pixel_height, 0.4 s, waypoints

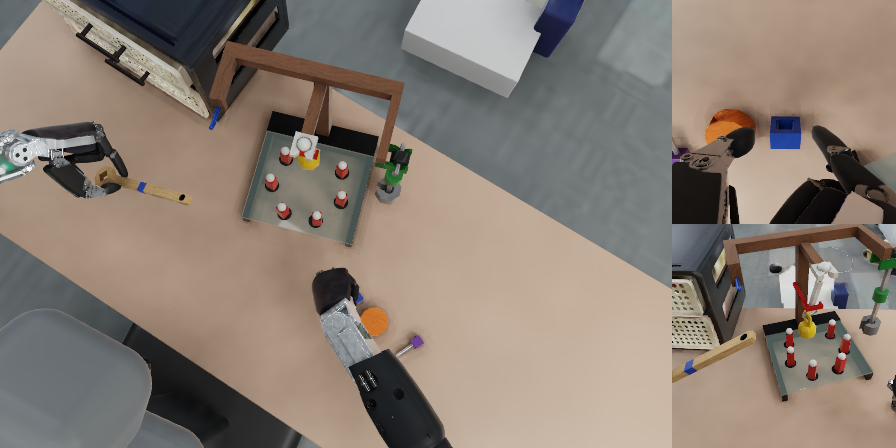R 25 1053 103, 22 96 15, -56 0 83, 45, tips 22 11 163, 10 67 151, -2 34 79, -16 33 80, -26 24 71. L -318 912 278, 56 79 -24, 39 1 92, 12, tips -23 30 159, -10 52 146, 2 34 81, 17 32 80, 27 23 72. Camera 1097, 1 97 23, 100 -1 0

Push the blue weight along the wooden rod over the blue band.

R345303016500500501497t500500500i500500500 L122181185500500500488t500500500
